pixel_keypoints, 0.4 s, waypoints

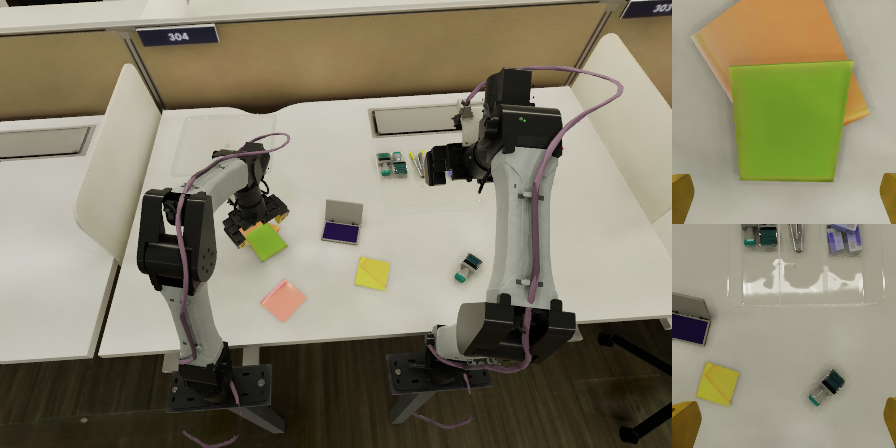R 233 -96 711, -1 7 100, 100 -8 2, 94. L -186 16 955, 3 54 84, 76 -55 33, 94. Camera 870, -2 -54 -84

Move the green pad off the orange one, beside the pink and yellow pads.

L418474529447494527407533527
